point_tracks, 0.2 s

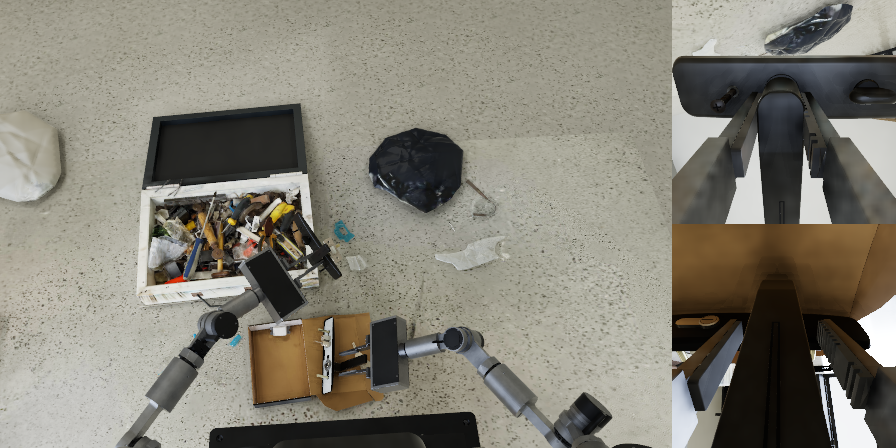R 20 344 1358, -76 32 56, -2 86 -51, 45. L -48 85 1350, 72 -42 56, -56 -82 11, 22. Camera 1428, -1 -46 -89
0: (384.0, 355.2, 1.291)
1: (344.4, 351.1, 1.375)
2: (344.2, 377.4, 1.342)
10: (278.2, 282.4, 1.283)
11: (311.6, 251.8, 1.352)
12: (321.2, 265.9, 1.347)

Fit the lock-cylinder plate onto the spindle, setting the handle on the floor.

0: (383.9, 356.8, 1.300)
1: (344.5, 352.4, 1.384)
2: (344.2, 379.0, 1.351)
10: (278.2, 282.4, 1.283)
11: (314.1, 255.4, 1.351)
12: (318.6, 262.2, 1.349)
